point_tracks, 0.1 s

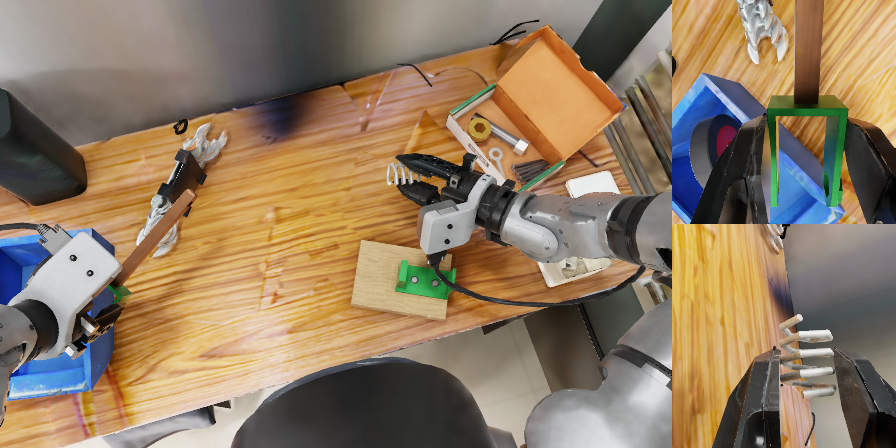R 80 -61 648, -80 -38 46, 1 -78 -63, 29. L -246 74 580, 18 -15 97, 75 66 -3, 38. Camera 698, 0 -31 -95
0: (499.1, 209.8, 0.593)
1: (402.0, 189.0, 0.664)
2: (405.7, 154.4, 0.633)
10: (19.3, 334.0, 0.463)
11: (123.5, 312.6, 0.579)
12: (82.8, 276.2, 0.581)

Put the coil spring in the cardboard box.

0: (505.3, 208.7, 0.593)
1: (410.3, 177.5, 0.657)
2: (412.5, 162.8, 0.646)
10: (4.5, 347.3, 0.460)
11: (97.0, 306.8, 0.576)
12: (82.2, 294.9, 0.576)
